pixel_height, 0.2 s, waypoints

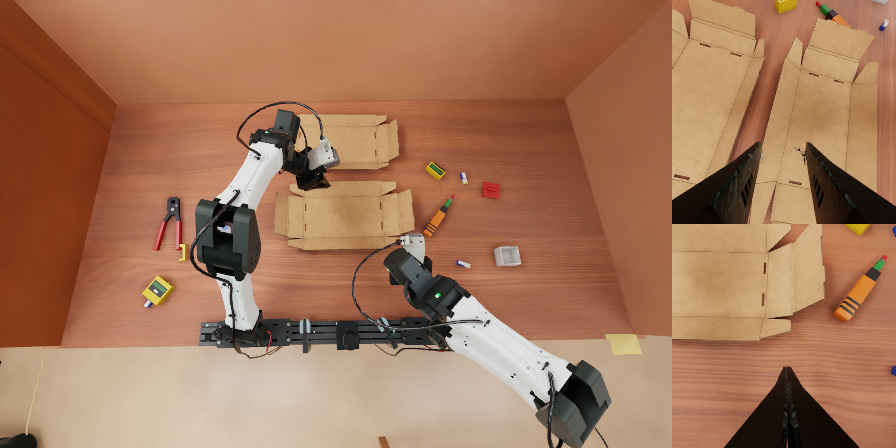R 182 810 152, -1 83 55, 100 -1 3, 0. L -35 772 378, 60 80 5, 22 -11 -97, 46. Camera 878, 0 95 30, 100 0 0

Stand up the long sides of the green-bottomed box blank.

R402258073502501502500 L332173101501514499499
